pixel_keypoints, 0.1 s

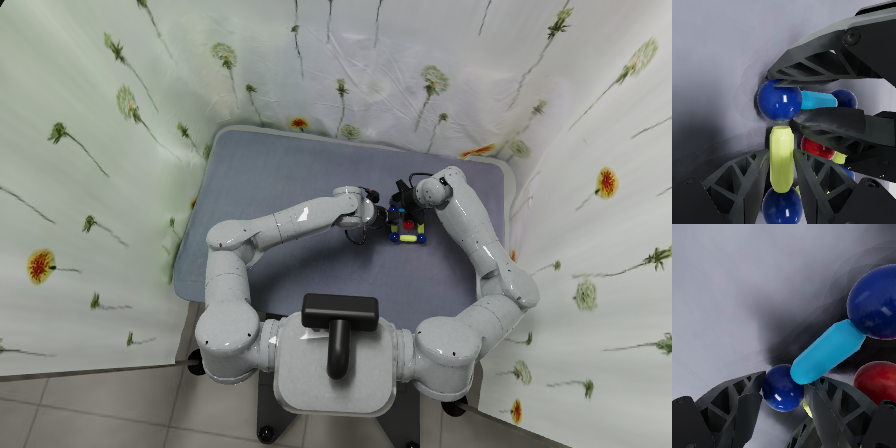R 187 -44 1270, -37 22 90, 47 88 -2, 33. L 181 0 1256, 60 17 79, 80 -15 -58, 18. Camera 1216, 1 -31 -95

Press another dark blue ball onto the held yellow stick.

R578465500555472499561489500 L537490500560499504553500497
